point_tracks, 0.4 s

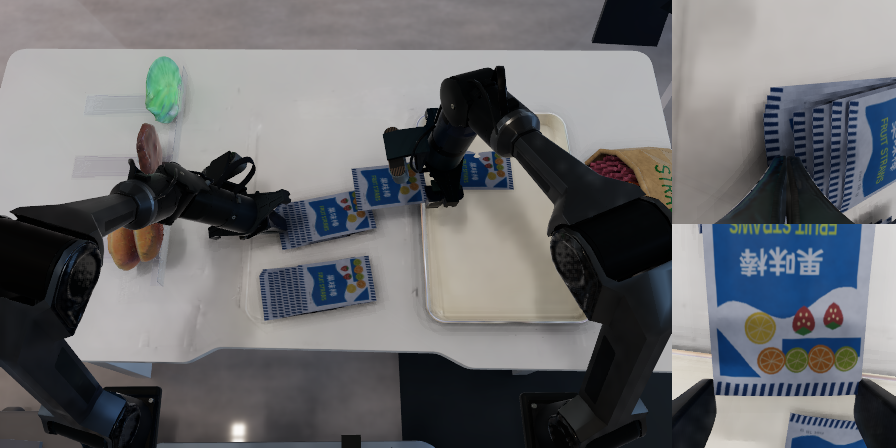R 143 -70 876, -9 39 91, -12 -92 38, 72. L -92 0 901, 57 19 80, 79 -37 -48, 0. Camera 857, -1 -36 -93
0: (449.8, 137.7, 0.766)
1: (433.7, 205.7, 0.859)
2: (423.1, 153.3, 0.894)
10: (223.1, 207.9, 0.805)
11: (283.0, 221.5, 0.896)
12: (273.6, 226.1, 0.906)

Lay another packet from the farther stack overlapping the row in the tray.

0: (502.1, 126.3, 0.767)
1: (481.1, 193.7, 0.861)
2: (471.8, 144.9, 0.894)
10: (224.4, 208.5, 0.806)
11: (283.2, 223.3, 0.897)
12: (273.7, 227.8, 0.907)
